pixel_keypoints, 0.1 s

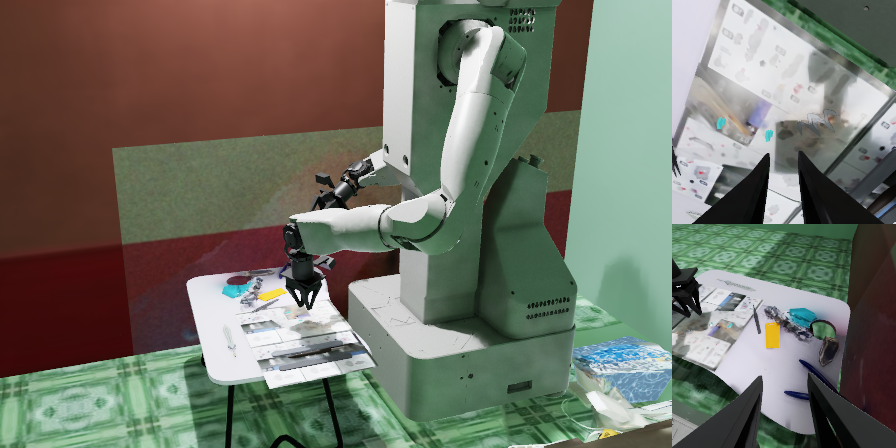R -62 -13 2213, -66 66 -35, -64 -26 72, 39. L -80 211 1955, 5 90 44, 75 26 -61, 25. Camera 926, 0 -94 -34

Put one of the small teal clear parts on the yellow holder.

R507454499487498498473490501 L462555511467622504461614505
